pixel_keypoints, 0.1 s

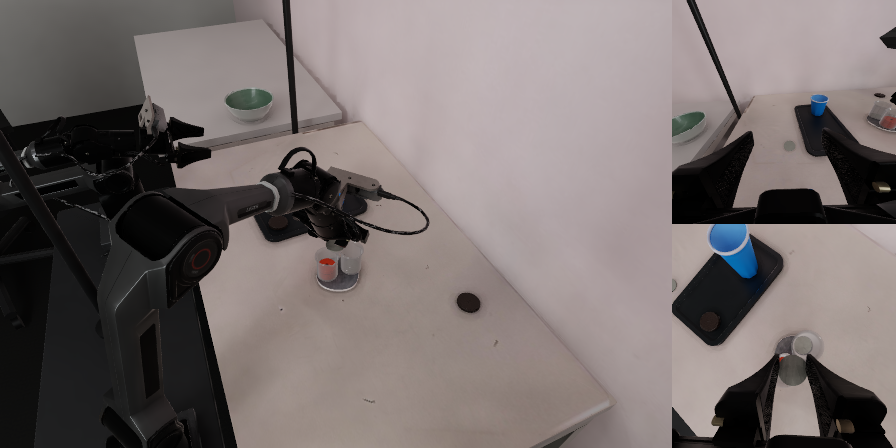R 1 29 837, 17 39 91, 90 30 -30, 35. L -312 -186 978, 89 -7 45, 39 64 -67, 94. Camera 702, 0 -73 -69

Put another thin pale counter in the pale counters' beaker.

R492486489496516489516526492 L308378500369400497361360502
